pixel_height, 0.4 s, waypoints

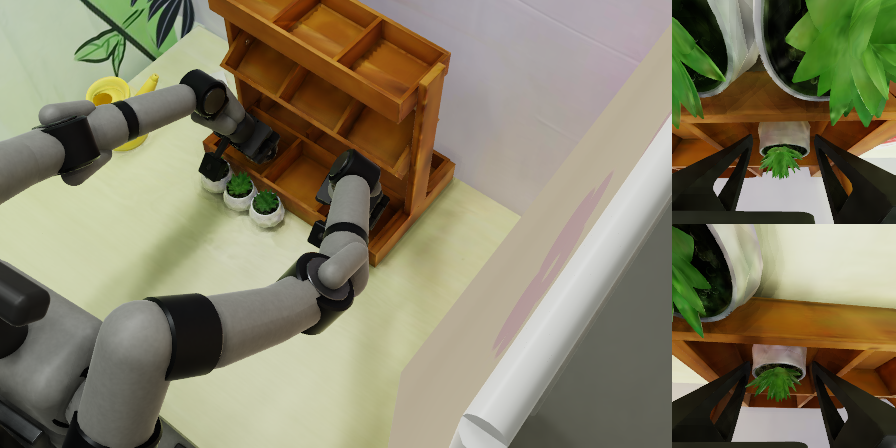R 43 1231 814, 20 94 27, -83 1 55, 73. L -151 1234 965, 25 92 31, -78 0 63, 73. Camera 1275, 0 84 54, 100 0 0

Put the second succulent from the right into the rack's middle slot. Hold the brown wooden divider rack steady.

R357206056500501501501 L256141053500499500501
